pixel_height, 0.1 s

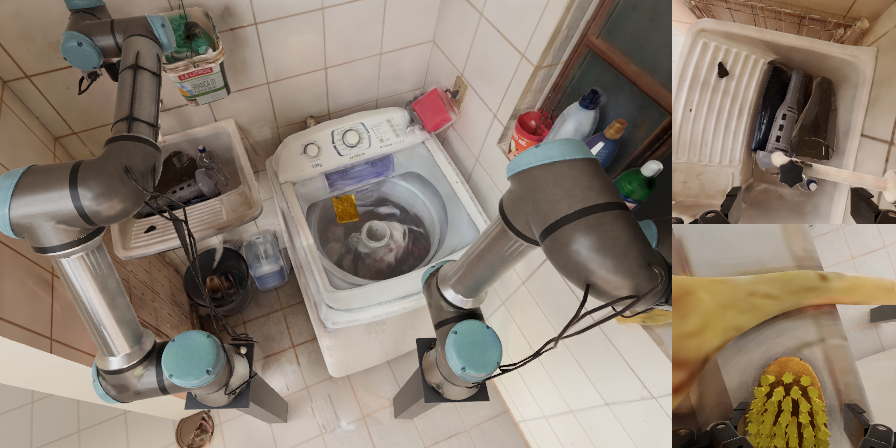R 762 954 398, 9 100 0, -100 9 -3, 79. L -568 752 856, 0 100 0, -53 0 84, 87. Camera 962, -2 85 52, 100 2 0

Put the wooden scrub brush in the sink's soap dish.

R633280005500500500499 L145108210500500500501
